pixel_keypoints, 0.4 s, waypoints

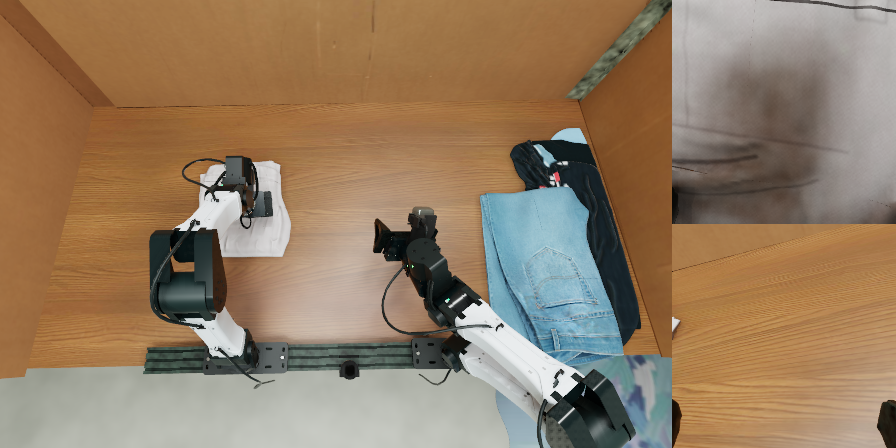R 141 -1 805, -25 -66 71, 95 0 33, 88. L -245 -46 958, -14 4 99, 99 -9 14, 88. Camera 912, -1 -35 -94

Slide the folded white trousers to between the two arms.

R571544494528491495568493501 L427490510453494505412501512
